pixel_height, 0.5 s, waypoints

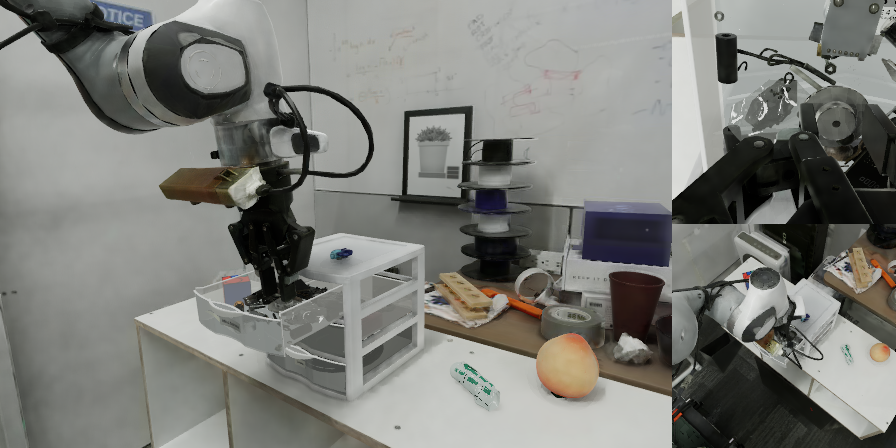R -83 188 529, 8 99 7, -78 2 63, 33. Camera 339, -1 19 98, 100 4 0

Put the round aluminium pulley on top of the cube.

R281288150501503501501
